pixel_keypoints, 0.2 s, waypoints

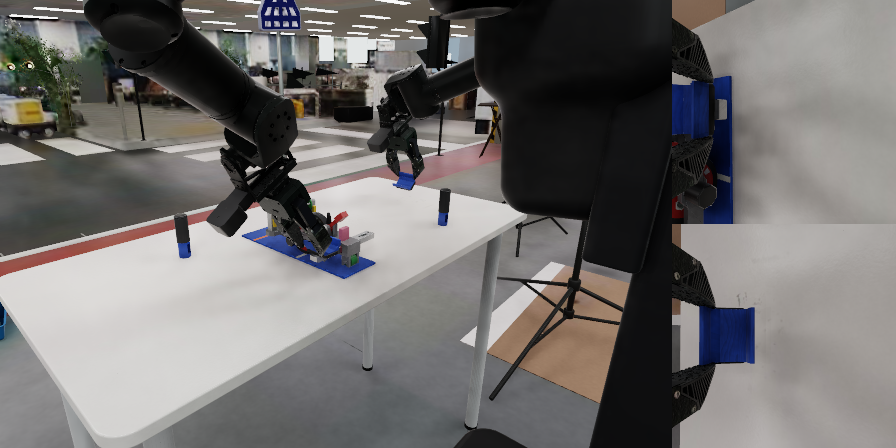R 221 -147 1390, 25 73 64, -77 -25 59, 54. L -44 48 869, 35 68 64, -72 -24 65, 54. Camera 403, 0 -94 -34

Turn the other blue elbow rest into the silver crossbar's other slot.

R572371486576426494567422475 L451472500472533485484541516
